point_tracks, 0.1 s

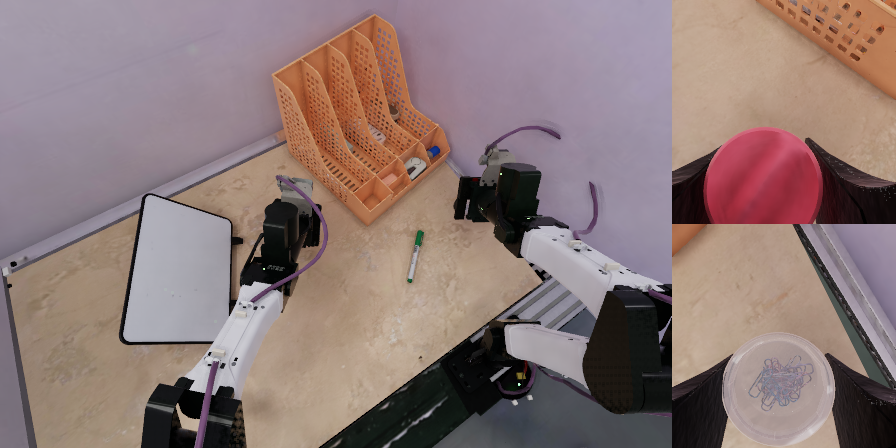R 331 -51 770, 0 -41 91, 100 -1 0, 63. L -77 -10 743, 14 -56 81, 99 14 -8, 49. Camera 740, -1 -43 -90
0: (492.0, 222.9, 0.660)
1: (452.8, 203.5, 0.770)
2: (486.6, 203.0, 0.770)
10: (290.3, 251.8, 0.645)
11: (317.8, 221.9, 0.740)
12: (289.5, 217.7, 0.746)

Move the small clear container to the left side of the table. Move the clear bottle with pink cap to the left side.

0: (492.0, 221.7, 0.659)
1: (461.1, 201.6, 0.768)
2: (478.5, 201.3, 0.768)
10: (290.4, 251.8, 0.645)
11: (309.3, 220.6, 0.742)
12: (297.9, 219.0, 0.744)
